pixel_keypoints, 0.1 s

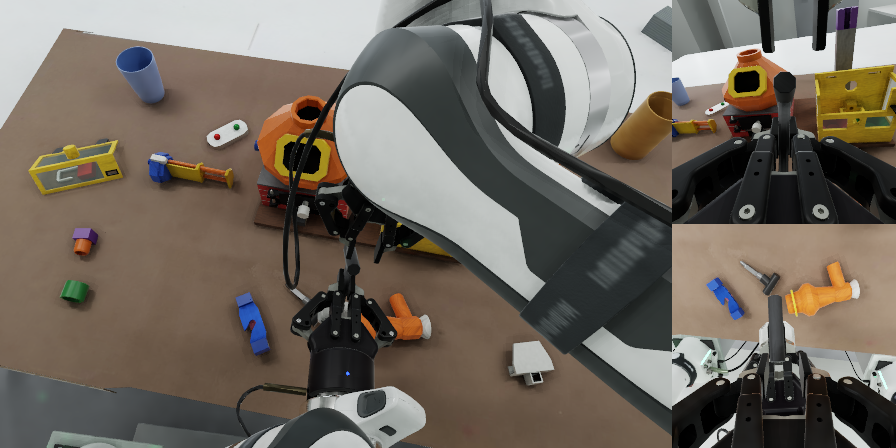R 34 31 515, -15 63 76, 98 17 4, 31. L 13 76 580, 5 -73 68, 98 17 10, 12. Camera 763, 1 -46 -89

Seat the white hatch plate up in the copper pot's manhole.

R552421512500527497546539504 L506711500517586499502582501
